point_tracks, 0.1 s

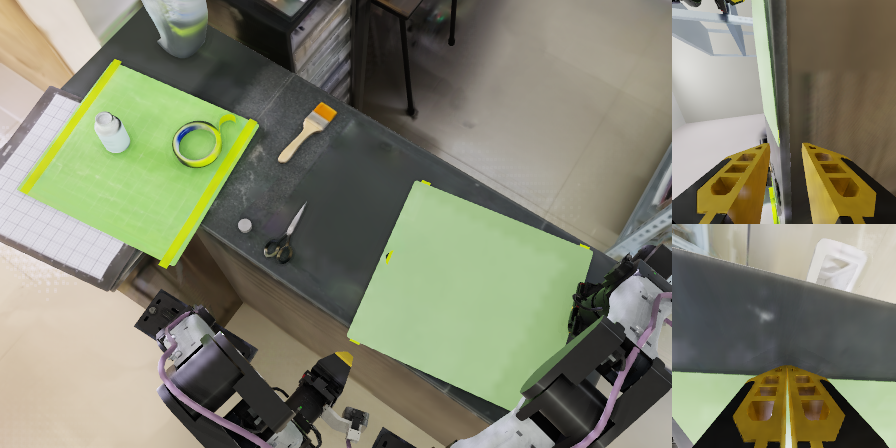R 432 177 999, 3 36 93, -34 88 -33, 0. L 14 243 981, 63 -56 54, -18 58 80, 32. Camera 1009, 0 -36 -93
0: (606.6, 308.2, 0.887)
1: (579.5, 317.9, 1.002)
2: (577.2, 328.4, 0.995)
10: (298.3, 413.6, 0.916)
11: (341.2, 368.5, 1.002)
12: (346.9, 357.2, 0.960)

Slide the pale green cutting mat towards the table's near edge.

0: (592.7, 306.3, 0.890)
1: (565.1, 316.6, 1.006)
2: (562.9, 327.0, 0.999)
10: (298.3, 413.7, 0.916)
11: (341.3, 368.7, 1.002)
12: (347.0, 357.2, 0.960)
